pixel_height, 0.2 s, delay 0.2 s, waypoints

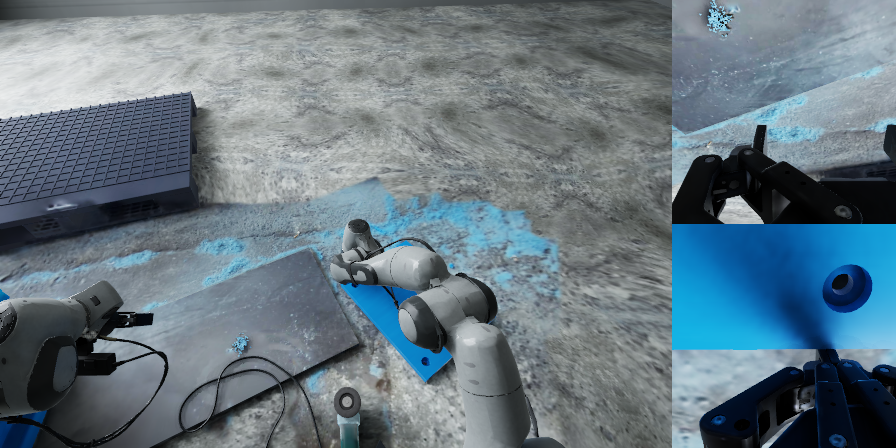R 28 1110 749, -8 99 11, -80 0 -60, 0. L -519 739 376, -2 88 47, -100 -2 -1, 88. Camera 1133, -2 73 68, 100 2 0

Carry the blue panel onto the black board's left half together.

R353283021498499499500
